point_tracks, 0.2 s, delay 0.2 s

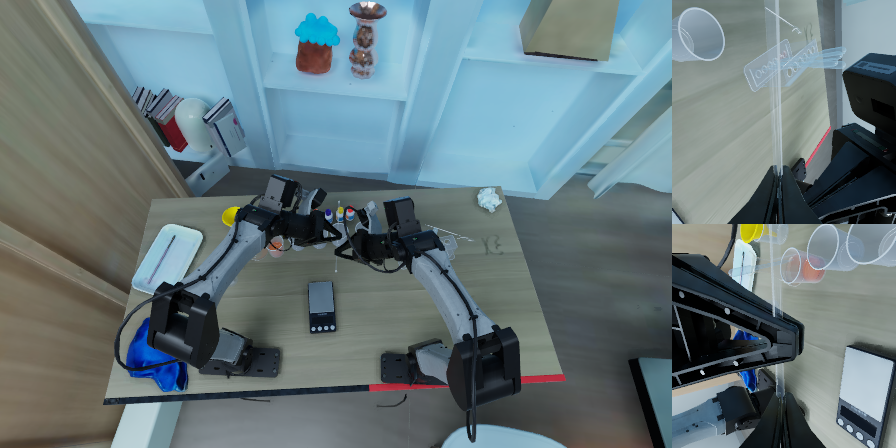R 11 67 860, -83 15 53, 55 29 78, 3. L 0 28 876, 84 21 51, 55 -24 -80, 3. Camera 987, 1 -47 -88
0: (385.4, 245.9, 0.796)
1: (337.8, 250.4, 0.851)
2: (342.9, 252.6, 0.869)
10: (292.4, 225.1, 0.815)
11: (338.7, 234.2, 0.867)
12: (333.6, 236.2, 0.885)

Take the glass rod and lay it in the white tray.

0: (384.9, 246.0, 0.796)
1: (337.6, 250.6, 0.852)
2: (342.0, 252.5, 0.868)
10: (293.1, 225.6, 0.816)
11: (338.9, 235.1, 0.870)
12: (334.4, 236.9, 0.886)
